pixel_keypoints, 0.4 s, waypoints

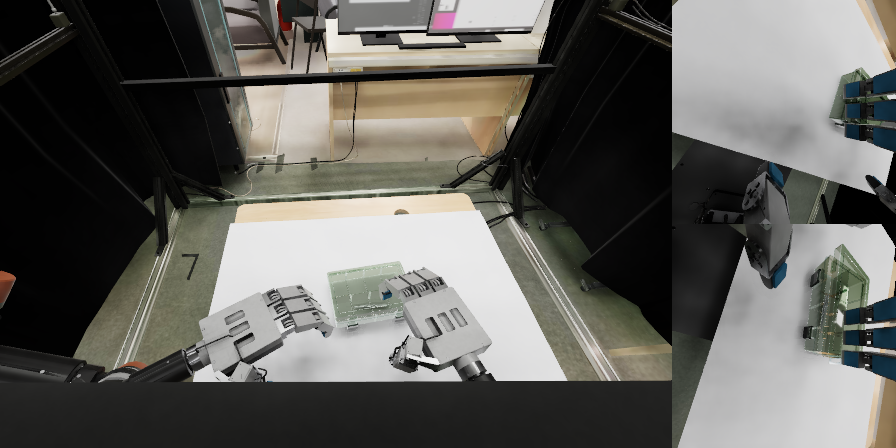R 136 234 616, -5 64 77, -25 74 -63, 106, tips -101 -46 146, -142 -171 142, -113 -188 139, -83 -203 137. L -102 276 586, 9 66 74, 46 -69 56, 116, tips -103 43 145, -140 179 140, -112 197 138, -81 210 137. Base. Head 0 50. Camera 701, -1 -64 -77

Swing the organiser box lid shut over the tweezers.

R578631503567627499560709505t500500500i500500500m500500500r500501500 L434671500468657503428758497t500500500i500500500m500499500r500500500 B500500500
